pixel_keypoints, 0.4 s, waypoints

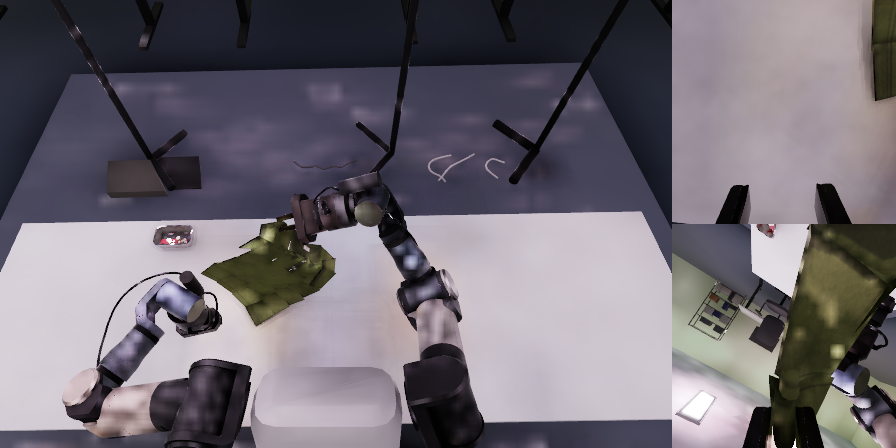R -138 0 1033, -91 20 37, 21 98 -2, 12. L -389 314 1218, 1 52 85, 98 -19 10, 39. Camera 1336, -1 -53 -85

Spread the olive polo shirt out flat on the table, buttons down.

R478453430427458409429470416 L358637500381654500358660500
